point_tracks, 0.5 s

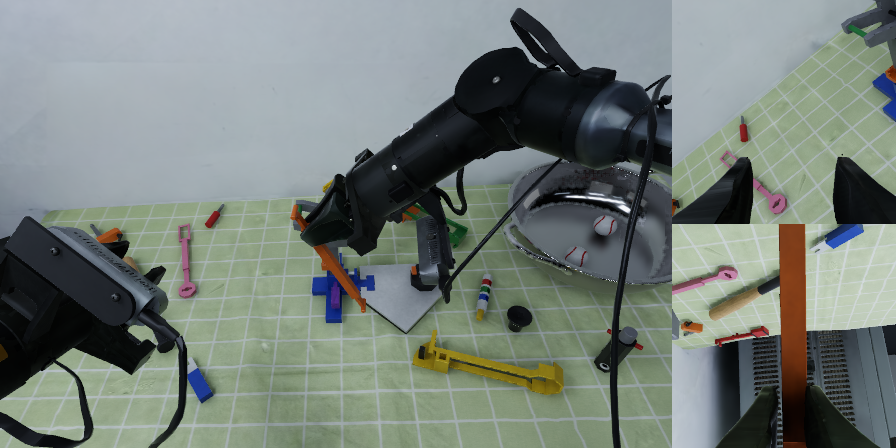R -21 8 453, -73 48 49, -8 66 -75, 10. L -184 39 381, 26 -31 91, 80 60 -3, 34. Camera 547, -7 -71 -70
0: (406.6, 171.5, 0.394)
1: (318.5, 222.0, 0.464)
2: (315.4, 240.3, 0.442)
10: (5.5, 339.8, 0.272)
11: (158.4, 284.0, 0.380)
12: (112.1, 248.6, 0.382)

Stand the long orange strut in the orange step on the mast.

0: (406.6, 171.6, 0.394)
1: (318.0, 224.8, 0.461)
2: (315.9, 237.1, 0.446)
10: (56.3, 337.6, 0.289)
11: (187.5, 299.0, 0.401)
12: (158.7, 249.7, 0.396)
